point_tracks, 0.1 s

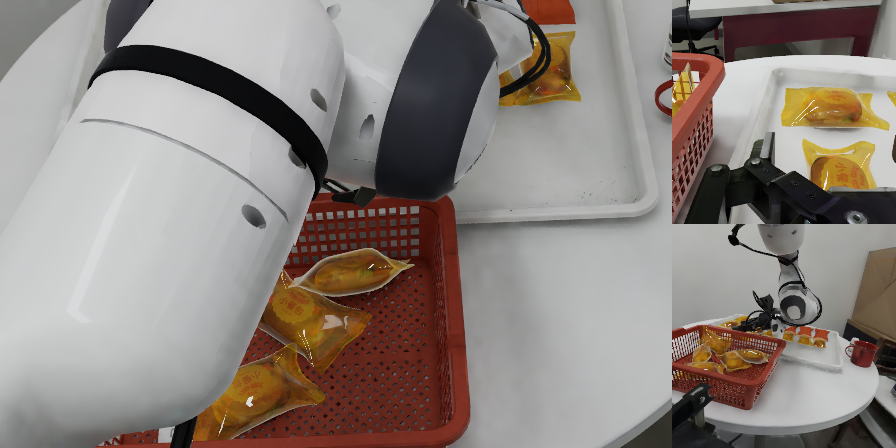R -129 -85 1120, -90 32 30, -6 -77 63, 88. Camera 855, -12 -64 -76
0: (315.1, 101.7, 1.084)
1: (211.9, 180.9, 1.086)
2: (212.8, 105.9, 1.154)

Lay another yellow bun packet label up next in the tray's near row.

0: (313.3, 99.0, 1.082)
1: (210.3, 179.1, 1.082)
2: (211.2, 104.9, 1.152)
